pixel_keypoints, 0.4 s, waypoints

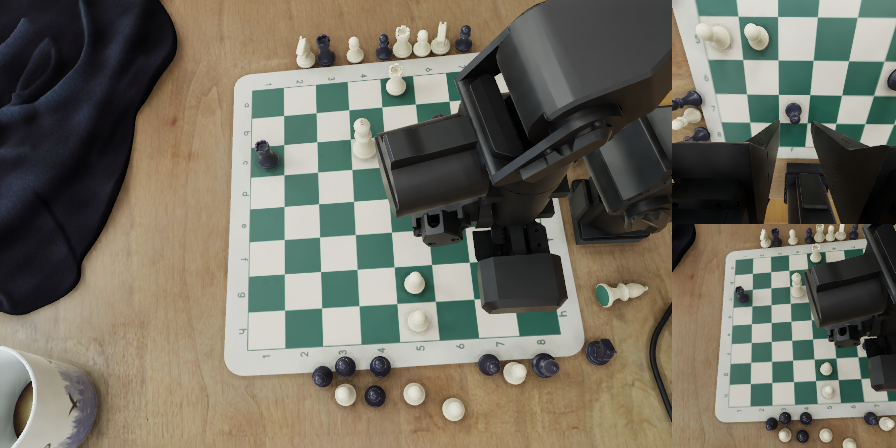R 150 3 527, 11 35 93, -3 -94 35, 29. Camera 563, -10 -34 -93

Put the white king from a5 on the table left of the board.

R571246572571394557568323558
